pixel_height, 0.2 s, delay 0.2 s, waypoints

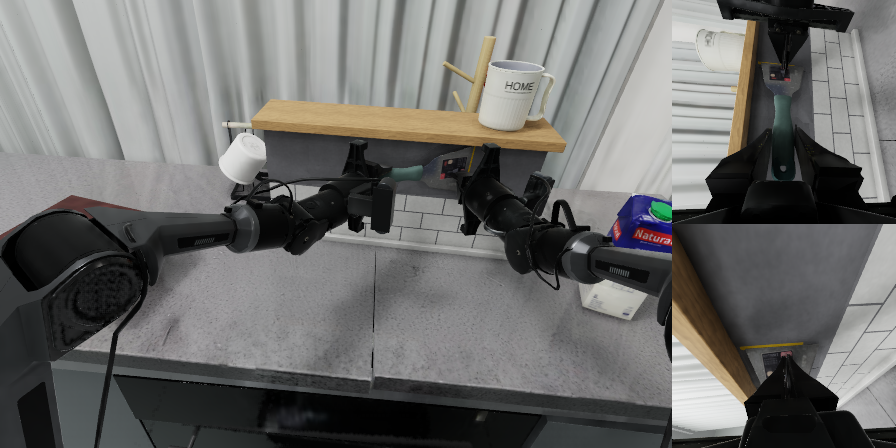R 230 311 600, -19 3 98, -1 100 -3, 0. L 88 308 577, 66 7 75, 1 99 -11, 27. Camera 503, 1 58 82, 100 -2 0

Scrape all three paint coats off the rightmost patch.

R467186183500502501500 L392189186503507500489
